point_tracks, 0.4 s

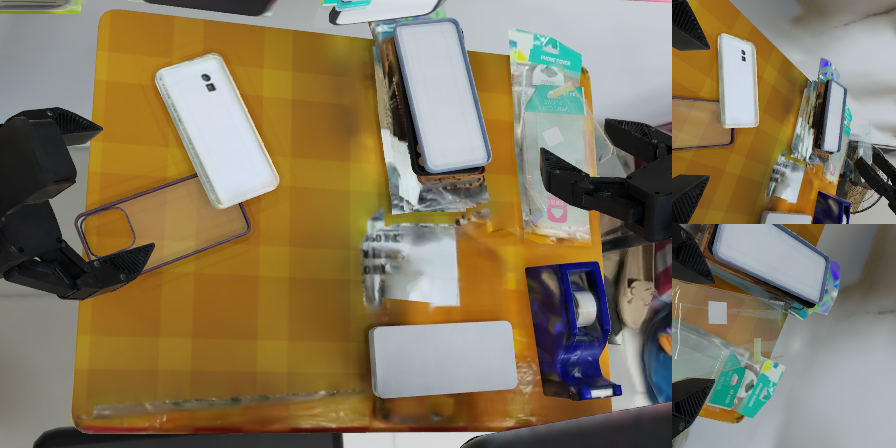R 252 -86 933, -47 -44 76, 87 -37 33, 83. L -177 -29 756, 51 -17 84, 42 91 -6, 103. Camera 903, 27 -20 -94
0: (657.0, 189.0, 0.841)
1: (533.8, 159.8, 0.916)
2: (609.2, 126.9, 0.950)
10: (17.9, 212.9, 0.655)
11: (159.8, 254.8, 0.752)
12: (102.3, 126.2, 0.760)

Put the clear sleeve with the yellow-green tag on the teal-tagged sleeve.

0: (639.7, 191.1, 0.877)
1: (540.7, 144.8, 0.962)
2: (612.7, 139.7, 0.989)
10: (-28.5, 222.1, 0.650)
11: (122.8, 251.5, 0.749)
12: (53.1, 127.6, 0.754)
